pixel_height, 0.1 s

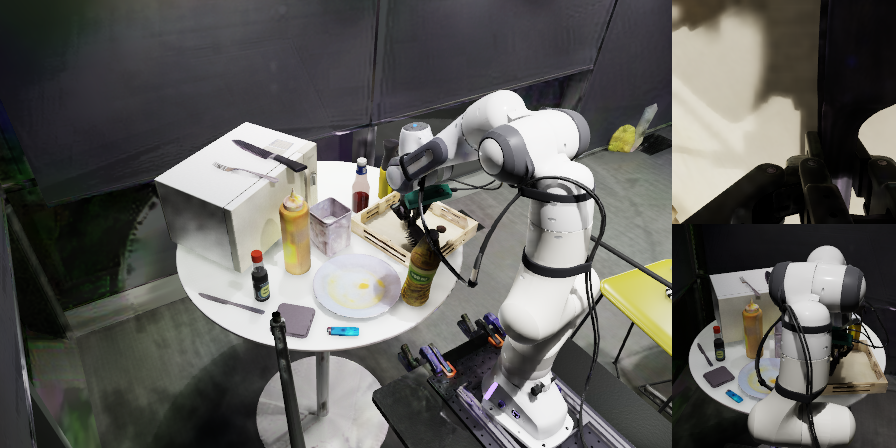R 238 964 1203, 6 100 2, -95 6 -30, 19. Camera 1031, 0 63 78, 100 0 0

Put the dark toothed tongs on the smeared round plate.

R408224091502511493481
